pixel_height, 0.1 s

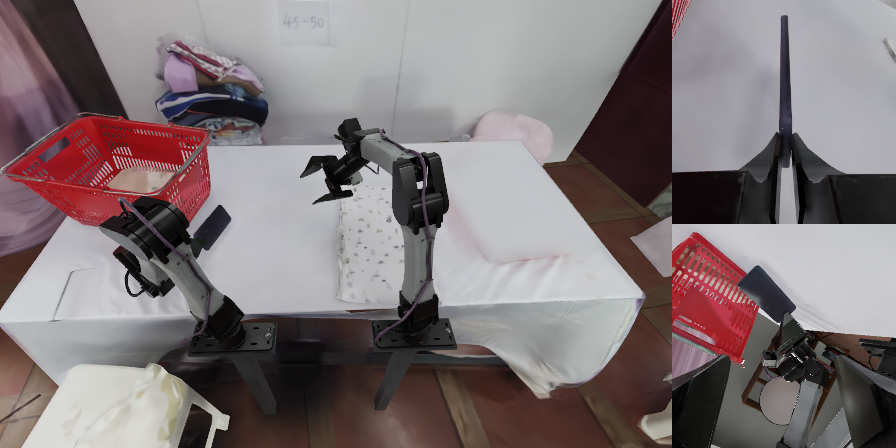R -62 619 713, -65 75 12, 42 48 -77, 86. L -393 737 601, 27 12 96, 87 -45 -19, 8. Camera 799, 1 74 68, 100 -2 0

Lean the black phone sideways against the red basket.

R311188180500500500501 L189239063507500509492
